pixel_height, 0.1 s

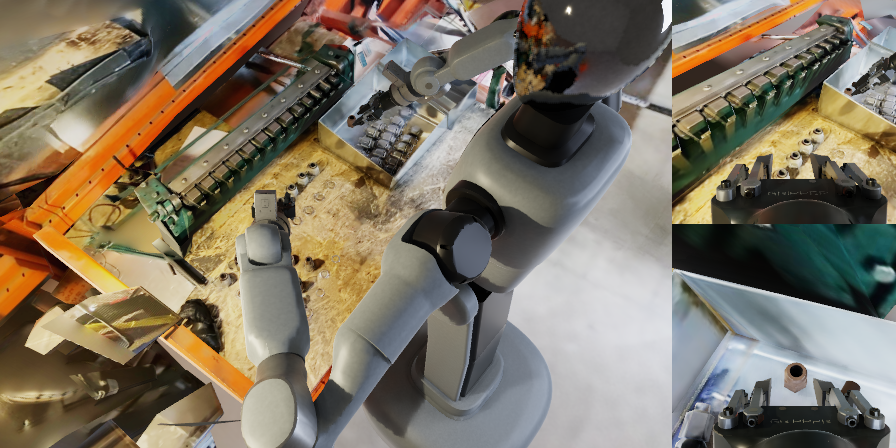R 61 1234 1112, -60 77 22, 34 -1 94, 43. L -135 1037 705, -2 58 82, 100 0 2, 40. Camera 1277, 0 86 52, 100 0 0

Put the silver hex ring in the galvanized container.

R360114094500499501501 L277194240500500500501
